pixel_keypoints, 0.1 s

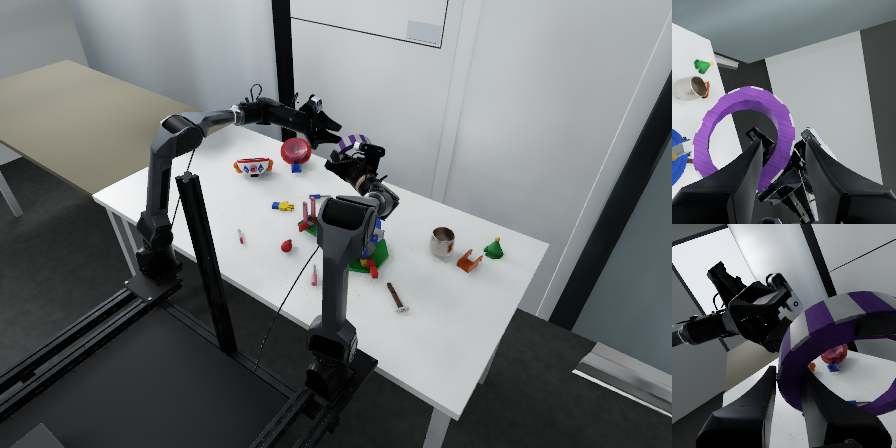R 9 -181 1197, -48 -60 64, 76 9 64, 19. L 0 -244 1215, 91 35 -24, -1 -56 -83, 37. Camera 948, 1 -77 -63

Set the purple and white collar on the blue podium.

R526435500500398504507400496 L466348493506356492505379493
